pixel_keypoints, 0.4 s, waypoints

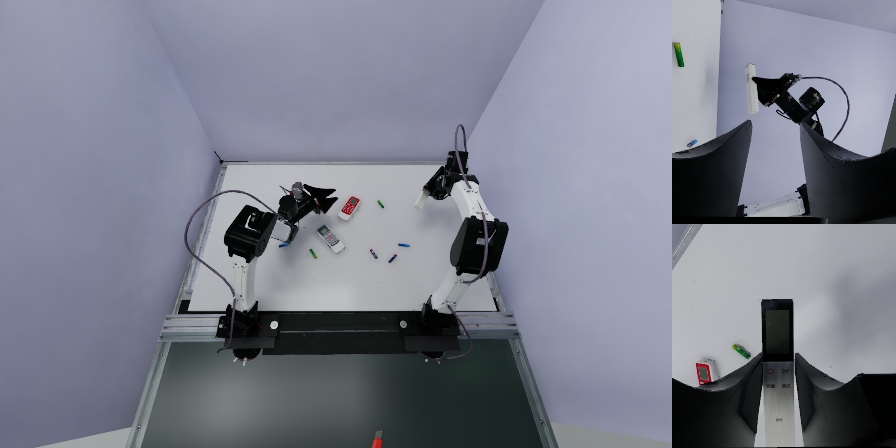R 361 -133 1034, 3 -15 99, 76 64 8, 27. L -11 -111 997, 74 -60 30, -17 -60 -79, 44. Camera 957, 1 -52 -85

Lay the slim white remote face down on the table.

R589449478571439473575444476 L473484500496445495498466504
